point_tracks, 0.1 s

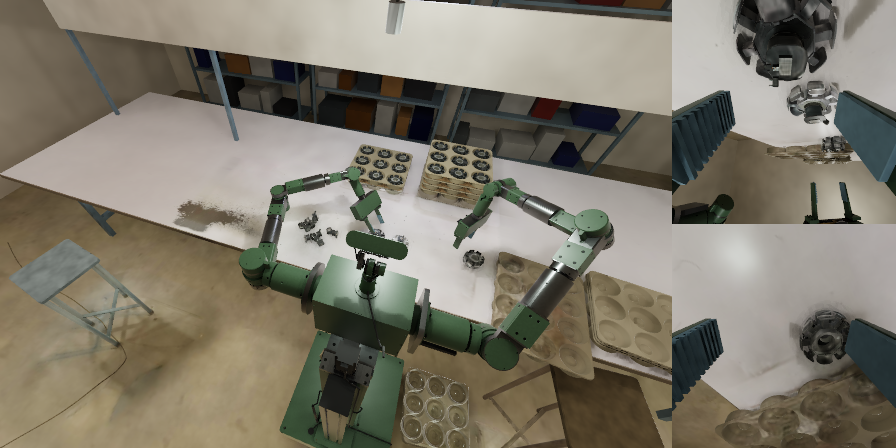R 542 69 1207, -1 67 75, 81 -44 40, 86. L 194 7 1354, 47 84 28, 68 -54 49, 70. Camera 1101, 1 -67 -75
0: (473.6, 221.3, 1.118)
1: (455.2, 246.1, 1.186)
2: (470.8, 234.7, 1.228)
10: (365.7, 203.9, 1.320)
11: (382.3, 220.4, 1.376)
12: (370.8, 230.7, 1.332)

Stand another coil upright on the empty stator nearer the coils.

0: (473.6, 221.3, 1.118)
1: (455.2, 246.1, 1.186)
2: (470.8, 234.6, 1.228)
10: (365.9, 202.8, 1.314)
11: (382.5, 219.4, 1.370)
12: (371.0, 229.7, 1.327)
